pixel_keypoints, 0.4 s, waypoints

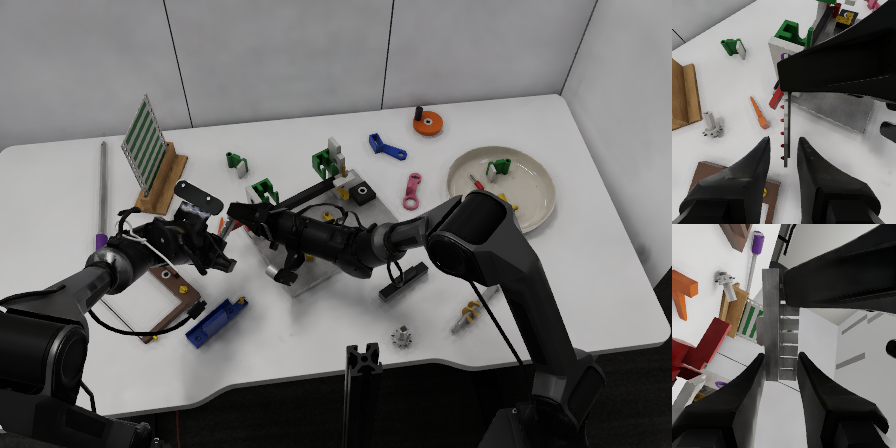R -158 -17 1099, -90 -29 31, -26 -20 -94, 28. L -200 30 1083, 25 0 97, 86 46 -22, 22. Camera 1039, 0 -57 -82

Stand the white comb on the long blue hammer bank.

R469516500407486488402483512 L342534501389541501365521502
